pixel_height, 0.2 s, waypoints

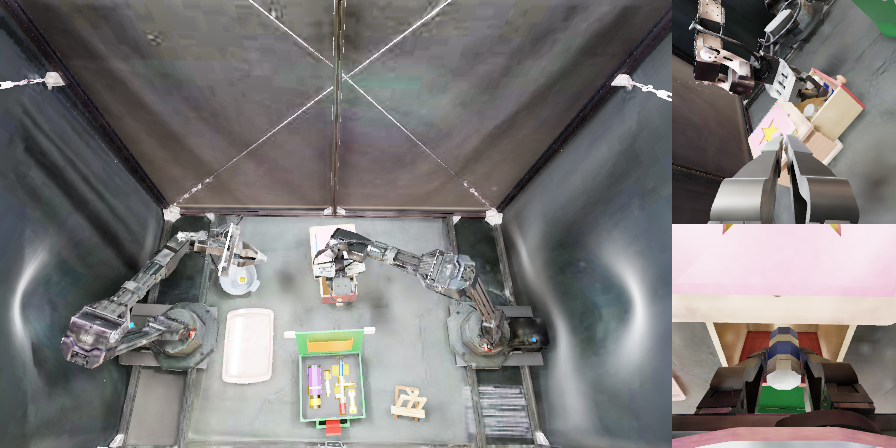R 35 1160 337, 4 92 -38, 99 0 11, 30. L -185 1004 375, 94 34 -4, -28 72 -64, 0. Camera 1248, 2 90 43, 100 -2 0

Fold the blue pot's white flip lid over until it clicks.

R339289072500500500470 L263258244500500500500
